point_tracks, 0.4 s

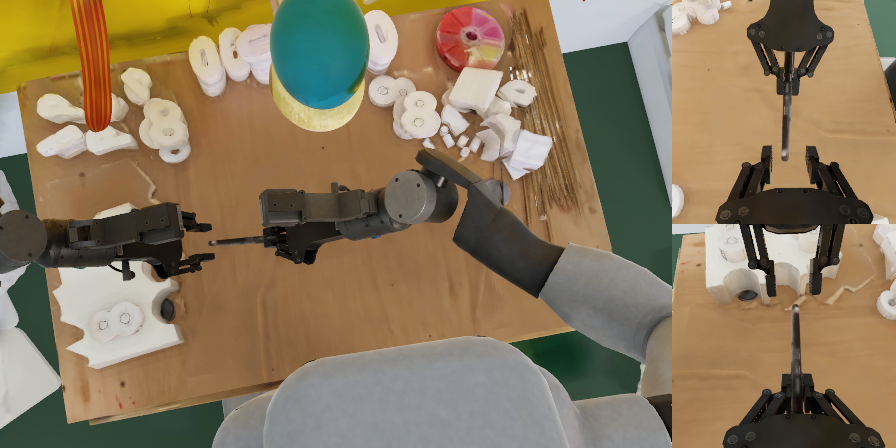R -88 19 1155, -74 18 65, -10 -98 16, 10. L -176 25 1124, 73 1 68, 12 98 -15, 32. Camera 1248, 0 -16 -99
0: (336.5, 221.8, 1.078)
1: (272.2, 248.7, 1.153)
2: (270.3, 227.1, 1.157)
10: (121.6, 242.9, 1.043)
11: (205.5, 262.1, 1.120)
12: (201.5, 223.4, 1.128)

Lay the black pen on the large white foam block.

0: (327.4, 220.5, 1.077)
1: (263.5, 245.1, 1.153)
2: (262.0, 230.7, 1.156)
10: (121.5, 243.1, 1.043)
11: (205.4, 262.1, 1.121)
12: (201.5, 223.7, 1.128)
